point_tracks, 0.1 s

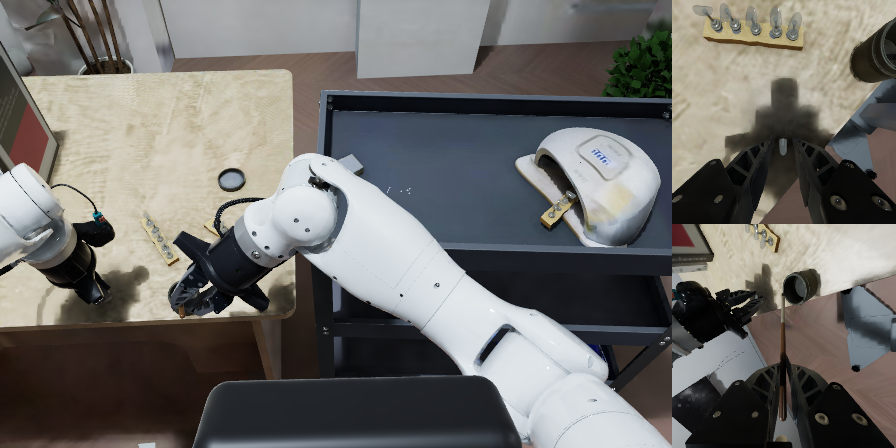R -212 112 778, -71 56 43, 70 64 32, 4. L -380 109 915, 9 50 86, 67 61 -42, 21. Camera 832, 1 -58 -82
0: (237.0, 258.9, 0.726)
1: (174.7, 300.2, 0.774)
2: (188.5, 310.5, 0.782)
10: (62.5, 258.3, 0.812)
11: (106.7, 300.0, 0.906)
12: (94.1, 283.2, 0.924)

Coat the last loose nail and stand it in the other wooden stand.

0: (236.8, 258.8, 0.726)
1: (175.7, 301.0, 0.775)
2: (187.2, 309.6, 0.781)
10: (62.9, 257.7, 0.812)
11: (106.5, 298.2, 0.908)
12: (95.4, 283.6, 0.923)
